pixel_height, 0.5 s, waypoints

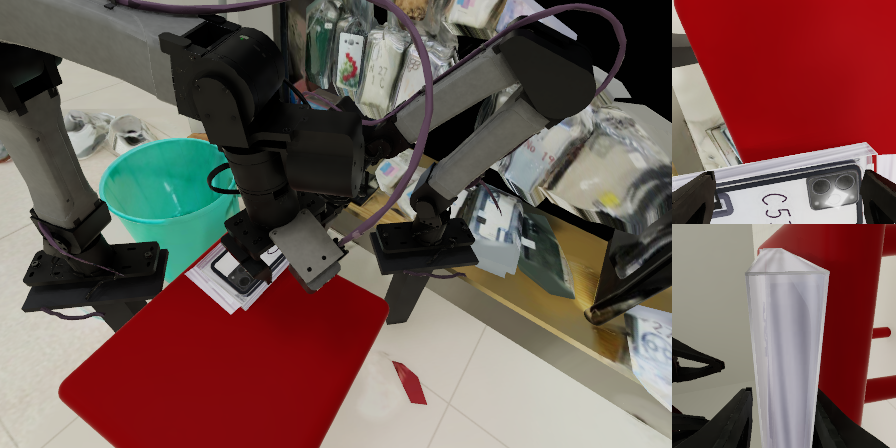R -19 428 406, -59 25 -76, 16 97 20, 28. L -30 373 273, 16 99 2, -72 13 -68, 73. Camera 861, 7 74 67, 100 -9 0

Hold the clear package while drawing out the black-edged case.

R303205468511487507487 L252254521509545474492
